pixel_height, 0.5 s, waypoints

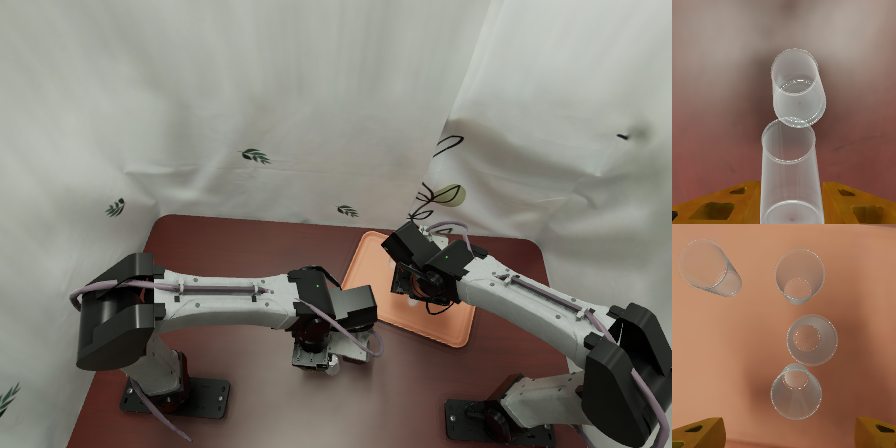R 183 763 359, 9 92 38, 97 0 -23, 56. L -25 787 228, 0 100 -2, -8 -2 -100, 25. Camera 871, 1 83 55, 100 -2 0

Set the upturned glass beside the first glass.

R419287088500502497499 L312357064499499504498
